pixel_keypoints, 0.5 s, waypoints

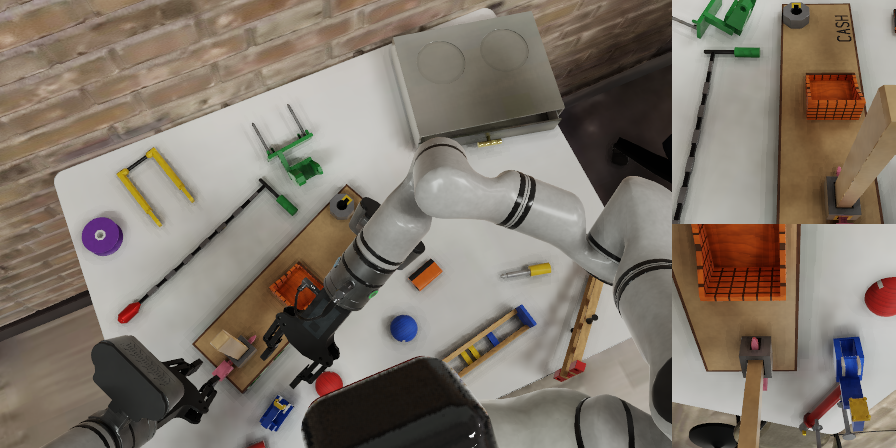R -64 176 810, -53 70 49, 74 66 -15, 44. L -178 201 846, 34 -13 93, 75 64 -18, 25. Camera 990, 0 -27 -96

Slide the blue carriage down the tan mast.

R473694504414756510456806509 L309781495377742496356710495
